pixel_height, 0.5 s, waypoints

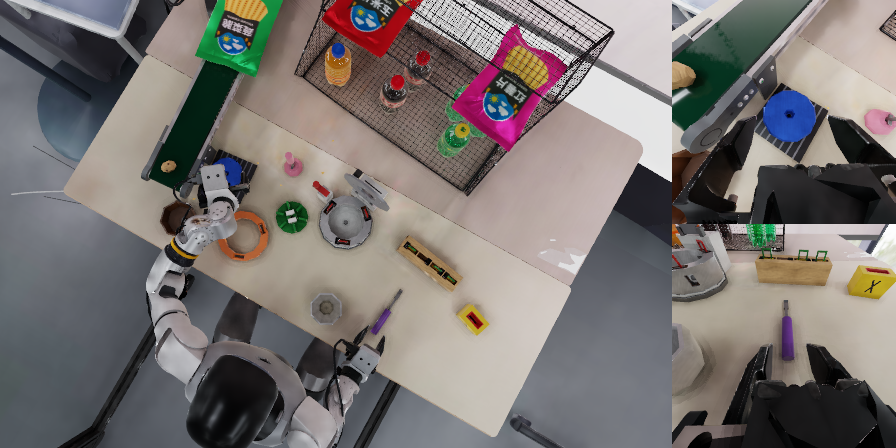R 92 1239 -143, 48 50 72, 83 0 -55, 37. L -258 1200 220, -12 71 69, 98 -1 18, 81. Camera 1268, 0 100 9, 100 0 0

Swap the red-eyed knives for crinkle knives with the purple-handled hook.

R377329022500500500501 L225178068500500500501
